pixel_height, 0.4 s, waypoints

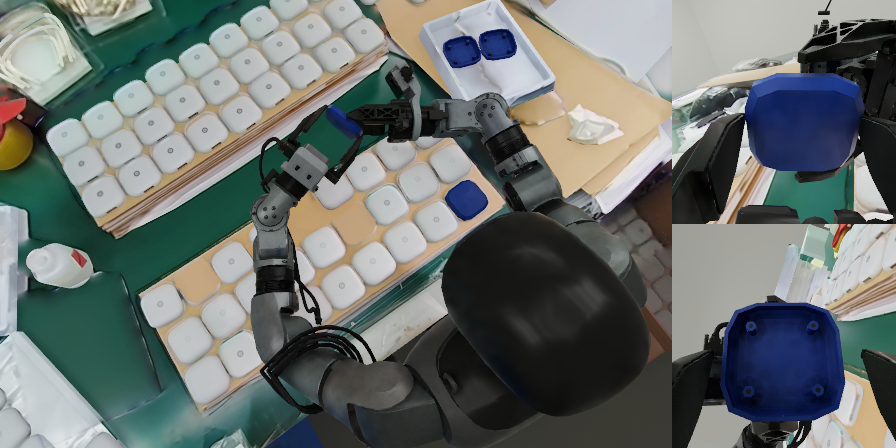R 13 609 324, -99 -11 -7, -12 96 26, 81. L -1 601 314, 63 -14 76, 76 30 -57, 64. Camera 758, -1 97 25, 100 1 0

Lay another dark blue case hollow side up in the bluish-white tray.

R348123151501499500468 L341126157500500500485
